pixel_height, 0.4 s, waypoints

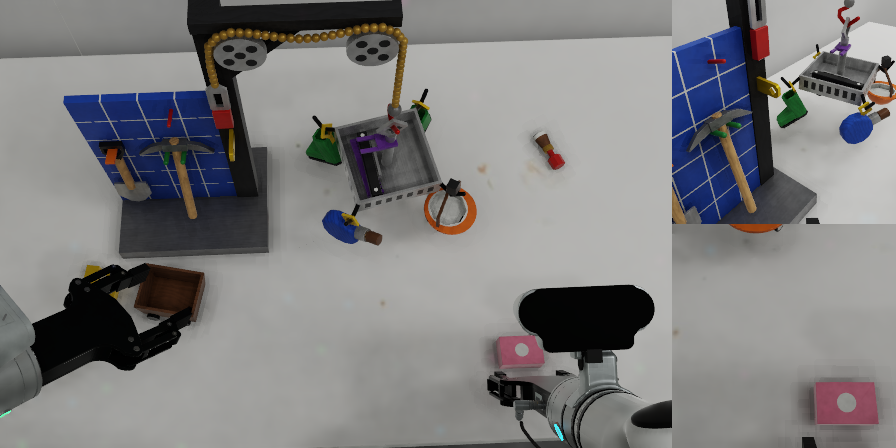R 196 753 153, -1 94 34, 100 0 2, 55. L -164 652 207, 58 59 56, 70 0 -72, 53. Camera 794, 0 92 40, 100 0 0

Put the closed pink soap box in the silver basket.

R525351032500498500501 L154300141500500500501
